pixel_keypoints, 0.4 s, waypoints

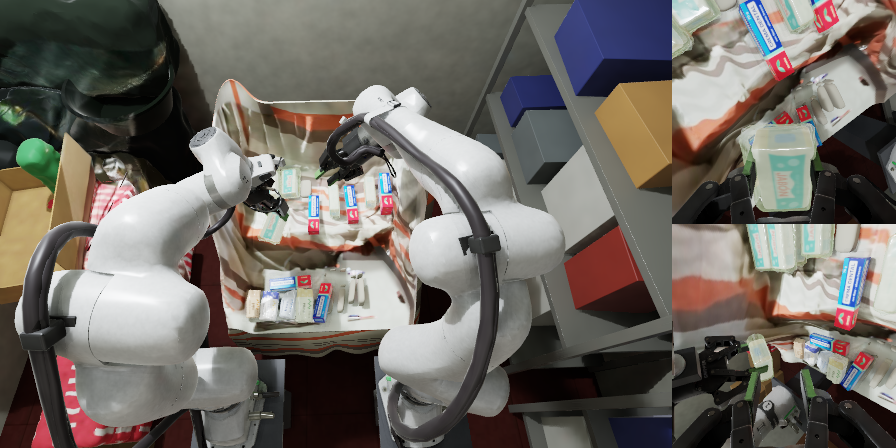R -33 -132 1046, -70 49 52, 70 32 64, 45. L -171 -26 1067, 34 48 81, 85 20 -48, 53. Camera 1125, 0 -47 -88

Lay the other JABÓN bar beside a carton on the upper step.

R519404468477432459491444460 L430407499465437489457448466
